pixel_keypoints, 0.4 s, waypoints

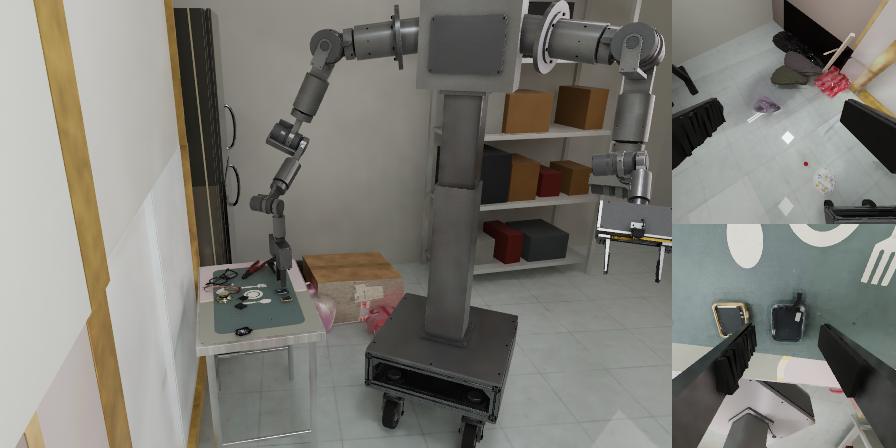R -210 217 1951, 0 94 34, -36 -32 88, 51. L 668 108 1143, -30 88 -37, -90 -14 41, 96. Base. Camera 930, 0 -94 -34

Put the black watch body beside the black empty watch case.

R445538499448588496442574501 L798502500 B500500500
